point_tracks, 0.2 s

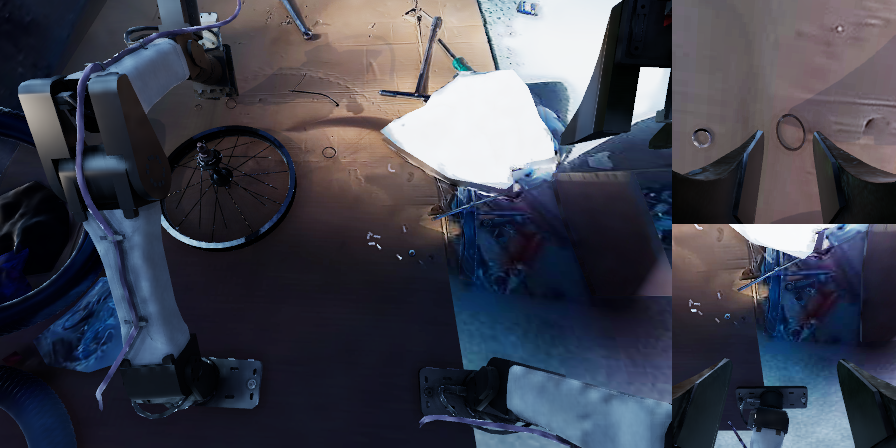R 289 -93 303, 3 -11 99, 100 6 -2, 87. L -264 -312 705, -3 -33 94, 100 -7 1, 39. Camera 559, -1 -39 -92
0: (794.8, 94.9, 0.184)
1: (564.6, 130.2, 0.304)
2: (671.1, 135.7, 0.302)
10: (206.0, 87.8, 0.592)
11: (237.7, 92.4, 0.706)
12: (212.7, 93.9, 0.705)

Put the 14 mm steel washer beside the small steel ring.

0: (795.1, 94.9, 0.184)
1: (564.7, 130.2, 0.304)
2: (671.1, 135.7, 0.302)
10: (206.8, 72.8, 0.540)
11: (242.1, 81.2, 0.653)
12: (215.0, 82.2, 0.653)
